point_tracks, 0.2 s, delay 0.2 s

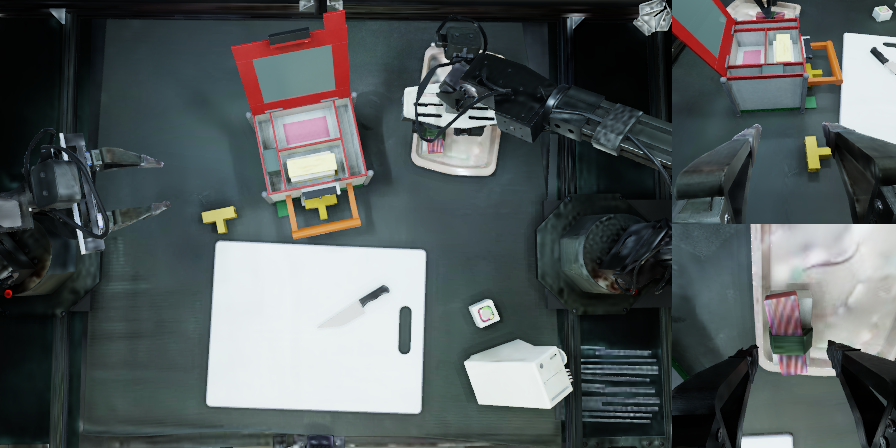R 170 -157 819, -3 6 100, 100 7 2, 53. L -245 -54 680, 87 -16 46, 21 98 -6, 47. Camera 856, 2 -7 -100
0: (458.3, 107.5, 0.699)
1: (416.5, 127.4, 0.818)
2: (460.6, 130.5, 0.819)
10: (59.1, 196.5, 0.625)
11: (162.3, 208.9, 0.678)
12: (153.2, 161.2, 0.682)

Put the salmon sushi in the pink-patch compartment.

0: (453.1, 113.0, 0.724)
1: (413.1, 132.0, 0.843)
2: (456.5, 134.3, 0.845)
10: (58.9, 196.5, 0.625)
11: (162.3, 209.2, 0.678)
12: (153.0, 160.8, 0.682)
